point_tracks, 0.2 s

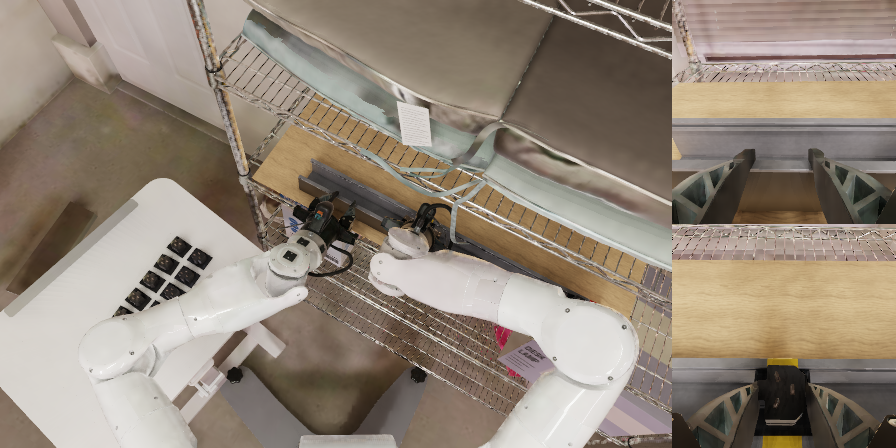R 187 10 1066, 34 -25 91, 87 46 -20, 30. L 17 -46 1093, 44 -56 70, 88 44 -20, 44. Camera 1206, 2 -43 -90
0: (410.8, 244.1, 0.957)
1: (411.5, 223.2, 1.071)
2: (432.2, 233.8, 1.061)
10: (318.6, 234.5, 1.009)
11: (356.4, 209.6, 1.087)
12: (331.1, 197.2, 1.099)

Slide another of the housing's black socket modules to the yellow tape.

0: (408.8, 242.9, 0.957)
1: (406.2, 219.8, 1.072)
2: (434.5, 234.4, 1.059)
10: (318.0, 237.8, 1.018)
11: (355.1, 214.3, 1.098)
12: (330.1, 201.8, 1.110)
